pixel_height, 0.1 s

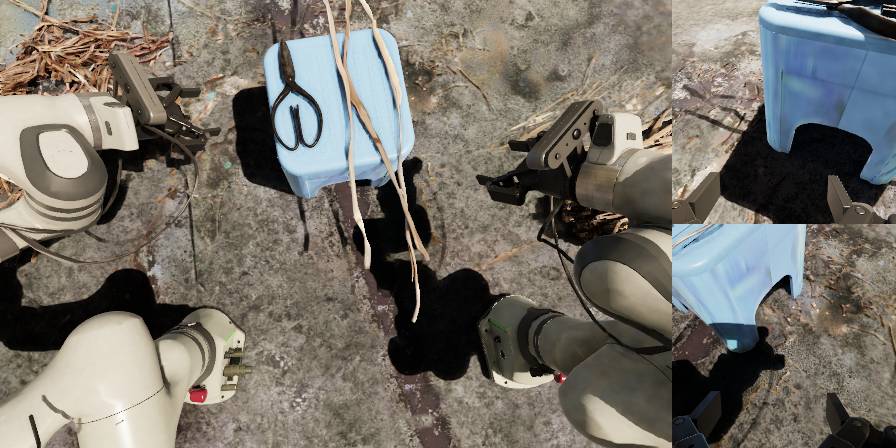R 317 612 161, -39 85 36, 69 2 72, 88. L -240 666 276, 67 65 36, 48 -1 -88, 88. Camera 861, 3 100 7, 100 -3 0

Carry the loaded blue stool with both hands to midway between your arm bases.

R480164235501492501500 L219107176503512497500
